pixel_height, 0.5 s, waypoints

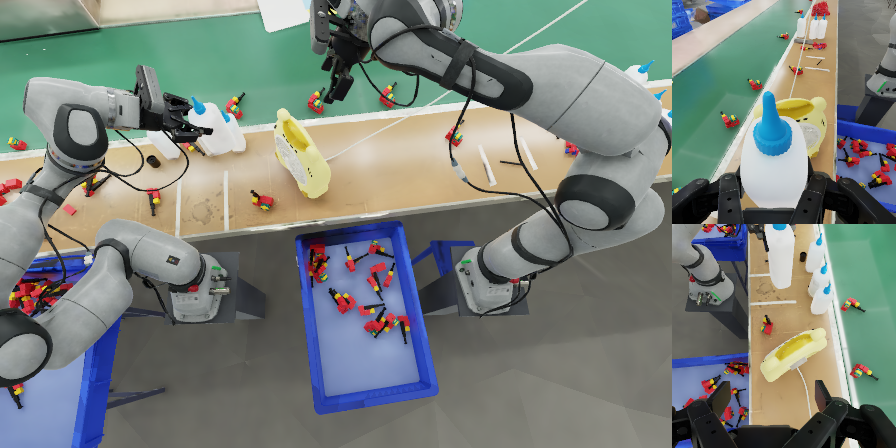R -23 656 557, -42 91 -3, -6 1 100, 89. L -339 772 539, 73 63 27, 37 -3 -93, 57. Camera 1179, 0 95 32, 100 0 0

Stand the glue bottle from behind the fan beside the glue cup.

R326087523500500500501 L136127368502460503460
